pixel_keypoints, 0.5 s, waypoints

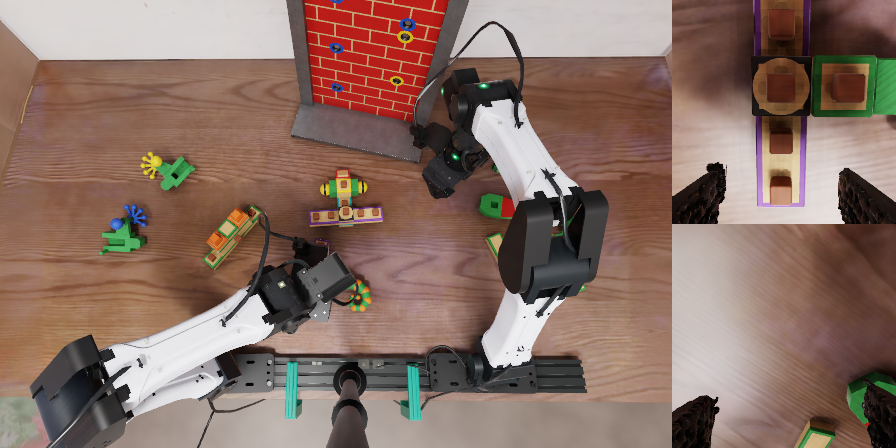R 225 -85 839, 1 40 92, 75 -61 25, 70. L -54 135 801, 6 9 99, 98 18 -8, 52. Camera 873, -1 -34 -94

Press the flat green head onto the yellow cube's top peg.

R711417515682489511686427521 L463613501493610500453599501
